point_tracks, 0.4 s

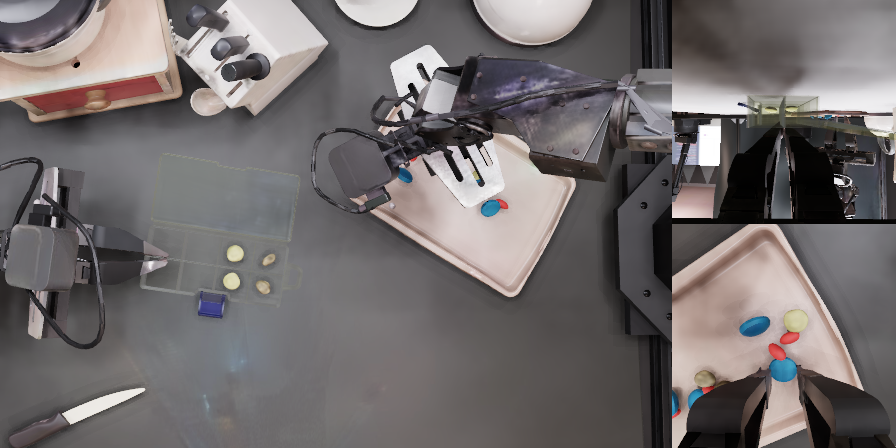R 96 -87 706, -12 5 99, -47 -88 -1, 18. L -174 32 649, 84 11 54, 9 -99 6, 0. Camera 702, 12 -4 -99
0: (462.4, 117.6, 0.587)
1: (436.2, 157.2, 0.706)
2: (419.2, 125.2, 0.706)
10: (20.3, 246.4, 0.584)
11: (157.0, 246.7, 0.649)
12: (154.7, 267.9, 0.648)

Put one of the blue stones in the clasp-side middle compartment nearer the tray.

0: (449.4, 134.6, 0.545)
1: (422.1, 162.9, 0.664)
2: (411.1, 145.9, 0.664)
10: (13.2, 245.2, 0.589)
11: (148.0, 245.2, 0.658)
12: (146.0, 265.6, 0.656)
